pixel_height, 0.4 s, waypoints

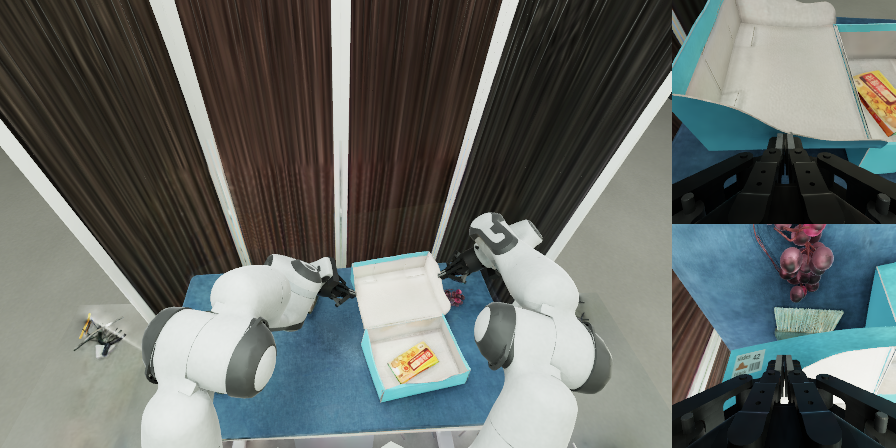R 355 998 696, -62 78 8, -8 4 -100, 1. L 32 999 624, 73 67 14, 18 1 -98, 1. Camera 1154, -1 73 69, 100 2 0

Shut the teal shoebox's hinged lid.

R454282219496493504499 L357301222499508501499
